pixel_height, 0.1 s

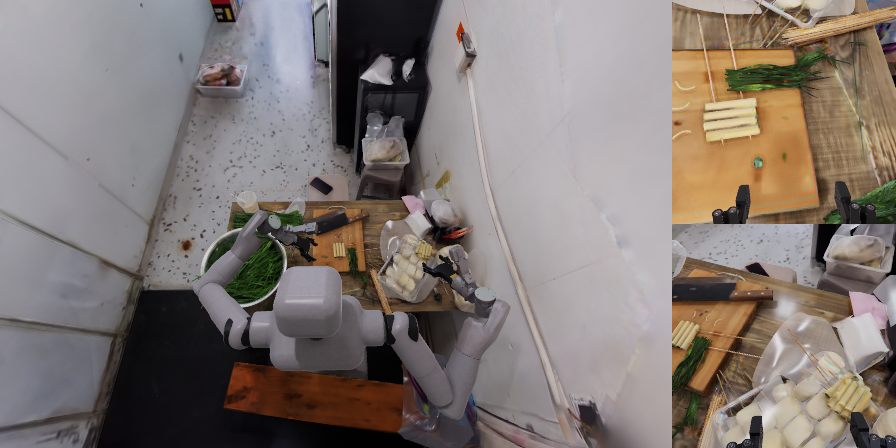R 392 1044 371, -34 58 74, 91 -1 42, 70. L -87 1185 468, 67 73 -14, -6 -14 -99, 70. Camera 1332, 1 89 46, 100 -1 0

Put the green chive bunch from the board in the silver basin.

L326254132519530505500
